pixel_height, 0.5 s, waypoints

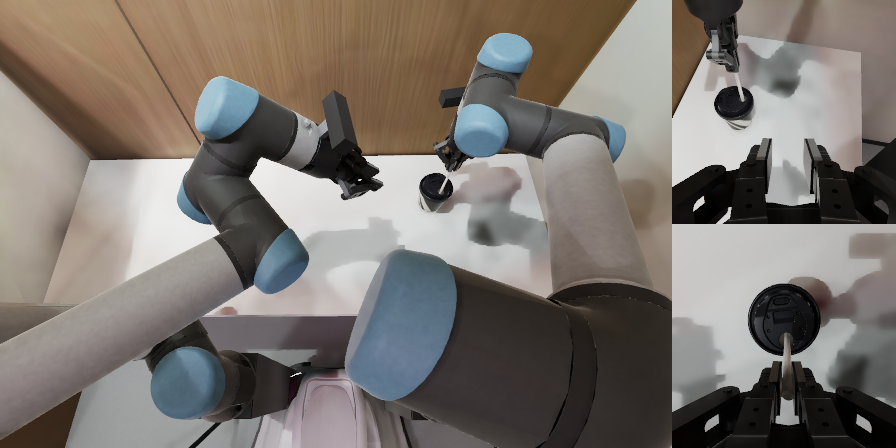R 261 646 478, 0 100 0, 98 0 17, 9. L 52 502 346, 70 70 12, 17 0 -99, 24. Camera 869, -2 89 45, 100 2 0

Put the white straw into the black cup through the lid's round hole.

R453166216500500500501 L371177367500500500500
